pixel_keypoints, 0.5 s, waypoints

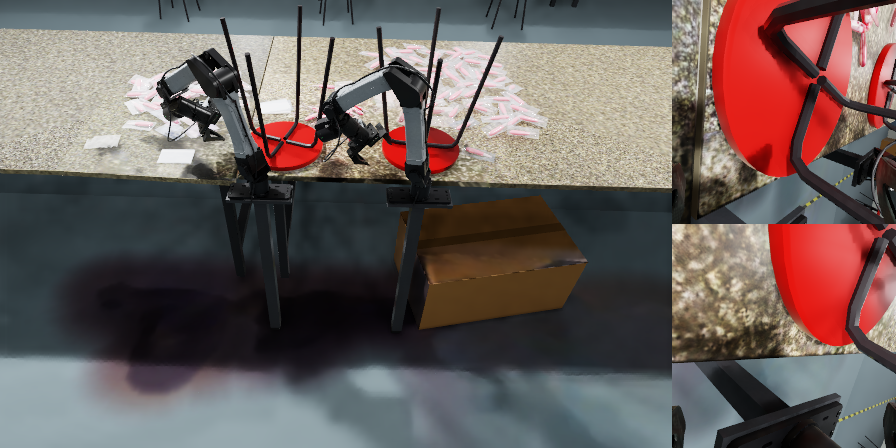R 137 -238 1656, 61 41 68, 72 -64 -27, 98. L -368 -331 1713, 72 27 65, 63 -64 -44, 97. Camera 1098, 2 -71 -70

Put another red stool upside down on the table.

R520365500527413501555373499 L359338497399351500375385494
